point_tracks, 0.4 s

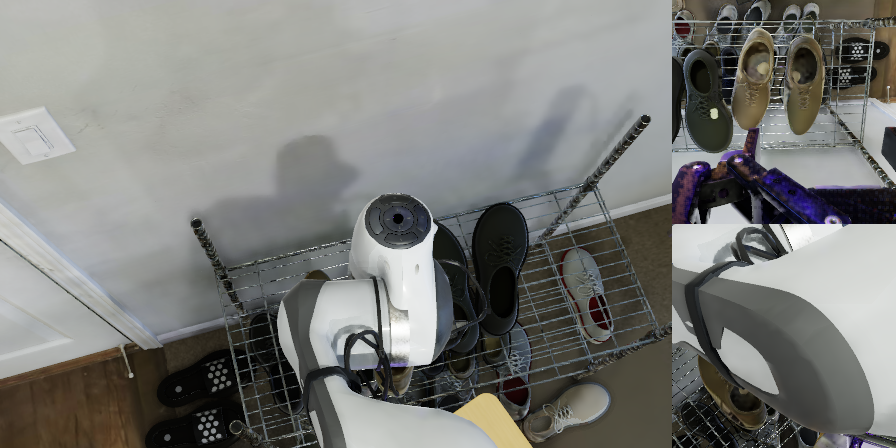R 52 123 1048, -3 37 93, -97 21 -11, 88. Camera 1256, 0 -36 -93
0: (377.7, 283.9, 0.937)
1: (406.0, 299.6, 1.054)
2: (335.5, 315.7, 1.042)

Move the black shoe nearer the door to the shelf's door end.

0: (392.0, 272.2, 0.953)
1: (420.5, 287.1, 1.070)
2: (351.3, 304.0, 1.060)
